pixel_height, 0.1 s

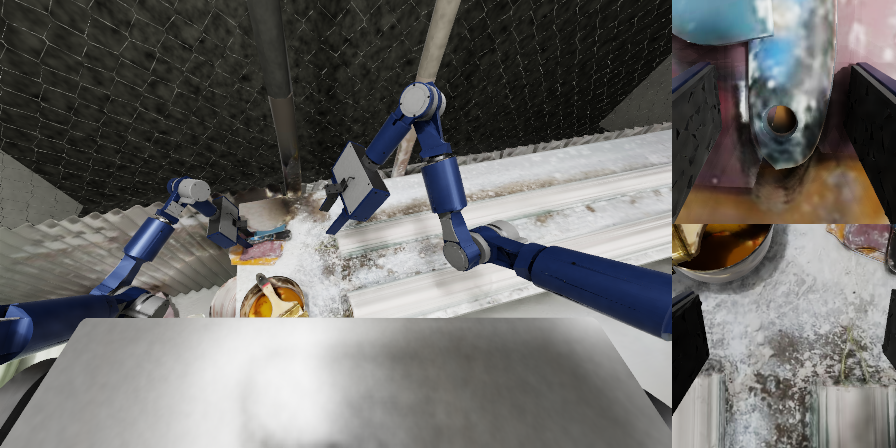R -18 429 325, -48 87 -12, -25 0 97, 66. L -336 698 429, 26 96 6, 21 0 -98, 46. Base. Camera 720, 0 81 58, 100 0 0

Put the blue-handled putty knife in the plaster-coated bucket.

R329219291 L248240021500500500493 B500500500
